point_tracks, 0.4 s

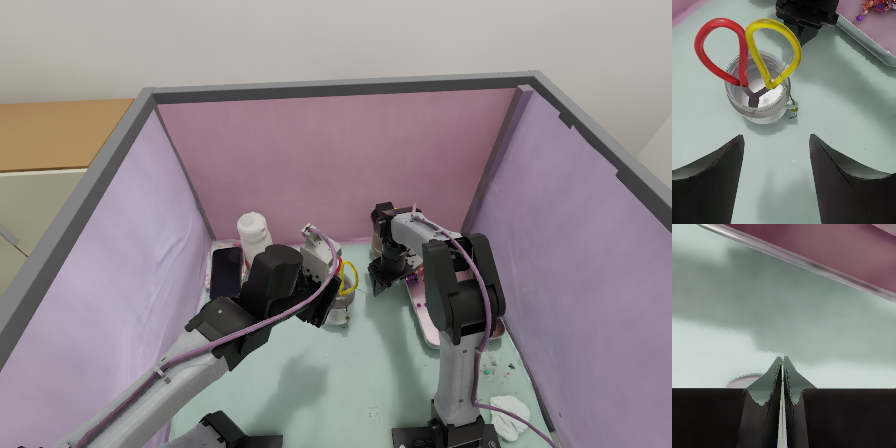R 111 174 874, 4 67 74, 52 62 -59, 1. L -26 141 672, 53 -12 84, 78 45 -43, 50. Camera 806, -1 -67 -74
0: (381.2, 264.2, 0.785)
1: (376.2, 288.0, 0.880)
2: (381.0, 294.0, 0.868)
10: (283.2, 315.4, 0.572)
11: (336.6, 304.1, 0.657)
12: (310.1, 285.2, 0.687)

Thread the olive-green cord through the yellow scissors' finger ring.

0: (386.1, 247.3, 0.766)
1: (384.2, 270.7, 0.865)
2: (389.2, 276.1, 0.854)
10: (283.2, 315.4, 0.572)
11: (336.7, 304.0, 0.657)
12: (309.9, 285.1, 0.687)
